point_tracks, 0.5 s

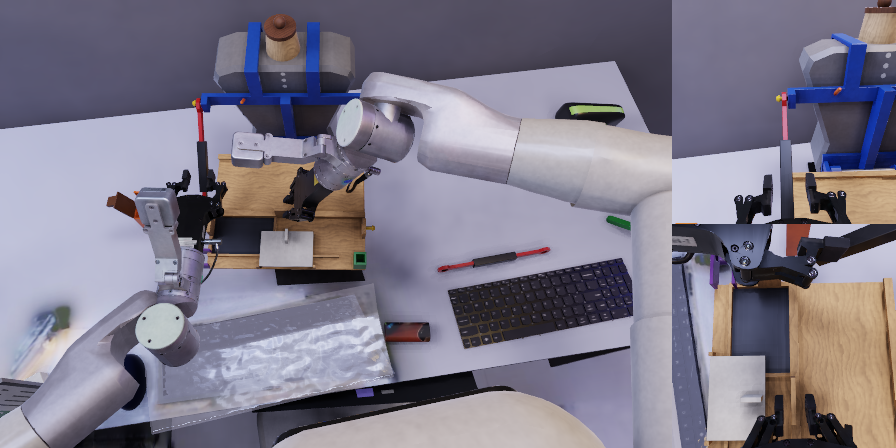R -76 -30 780, -50 33 80, 0 -92 38, 21. L -219 -70 739, -1 -85 53, 100 -1 0, 32. Camera 848, 0 -39 -92
0: (325.4, 176.7, 0.684)
1: (290.7, 217.5, 0.772)
2: (291.5, 195.5, 0.788)
10: (186.6, 245.9, 0.675)
11: (214.8, 180.1, 0.739)
12: (182.1, 180.5, 0.739)

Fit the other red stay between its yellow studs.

0: (331.7, 171.4, 0.671)
1: (295.7, 213.7, 0.759)
2: (296.5, 190.7, 0.775)
10: (186.5, 245.9, 0.675)
11: (215.1, 180.2, 0.739)
12: (181.9, 180.6, 0.739)
